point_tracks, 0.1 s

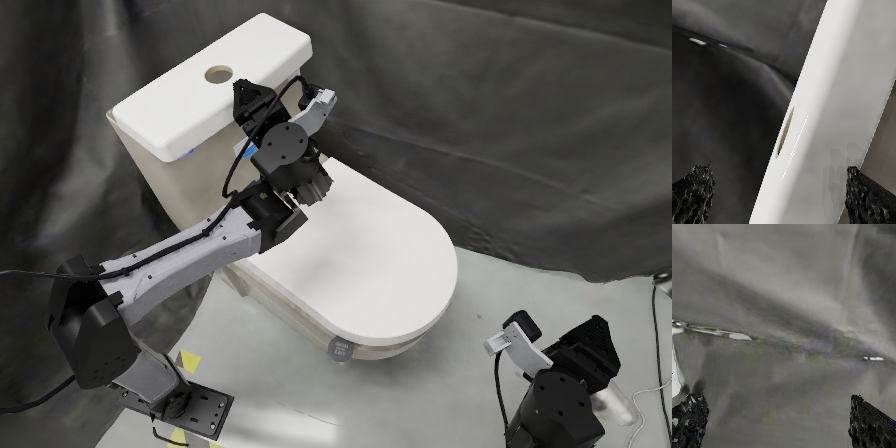R 356 159 584, 65 -56 51, 11 -60 -79, 70. L -132 -192 628, -53 -76 38, 23 30 93, 66. Camera 1156, 2 -50 -86
0: (552.5, 399.5, 0.523)
1: (566.2, 345.6, 0.620)
2: (603.6, 321.3, 0.549)
10: (288.6, 153.4, 0.582)
11: (261.6, 115.1, 0.668)
12: (237.9, 82.4, 0.588)

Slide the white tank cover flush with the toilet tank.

0: (552.4, 399.4, 0.523)
1: (566.3, 345.7, 0.620)
2: (603.5, 321.4, 0.549)
10: (294.3, 164.8, 0.622)
11: (264.8, 130.9, 0.708)
12: (249.3, 97.3, 0.630)
